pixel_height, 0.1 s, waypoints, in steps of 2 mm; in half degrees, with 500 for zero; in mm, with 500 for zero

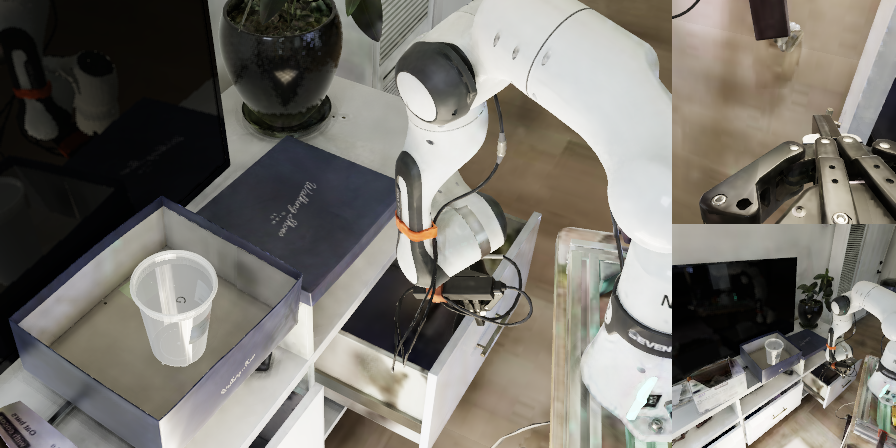R 269 1189 1029, 32 94 -11, -89 33 32, 0. Camera 1490, 0 68 73, 100 0 0

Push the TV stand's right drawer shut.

R478329134505502502500
